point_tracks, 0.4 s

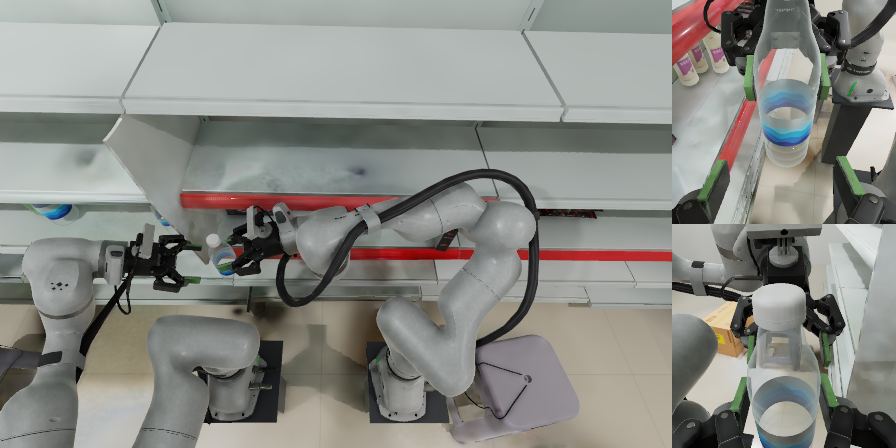R -290 82 835, -96 27 9, -19 -83 52, 57. L -353 104 860, 87 10 48, 19 82 -53, 86. Camera 1054, 2 -53 -84
0: (266.4, 243.3, 0.825)
1: (222.5, 269.7, 0.815)
2: (222.2, 242.9, 0.855)
10: (149.4, 261.4, 0.803)
11: (201.1, 282.1, 0.832)
12: (202.1, 246.4, 0.888)

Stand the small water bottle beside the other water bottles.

0: (266.4, 243.3, 0.825)
1: (222.4, 262.6, 0.826)
2: (222.2, 249.5, 0.845)
10: (168.9, 263.0, 0.816)
11: (219.3, 283.1, 0.845)
12: (219.2, 247.4, 0.899)
